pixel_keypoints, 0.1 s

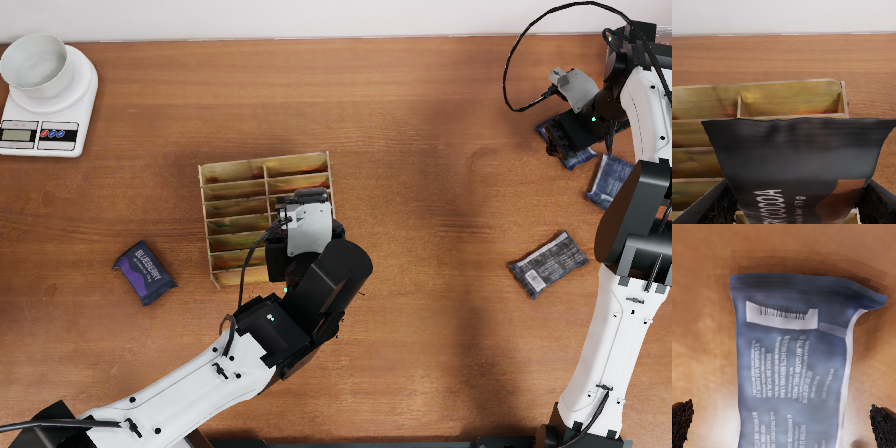R 402 -143 985, -4 23 97, 88 -46 15, 78. L -47 -11 791, -11 -69 72, 99 -9 7, 50. Camera 901, -2 -37 -93

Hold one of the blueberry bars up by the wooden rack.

R766340521710402517753369518 L475586514489489516446494515
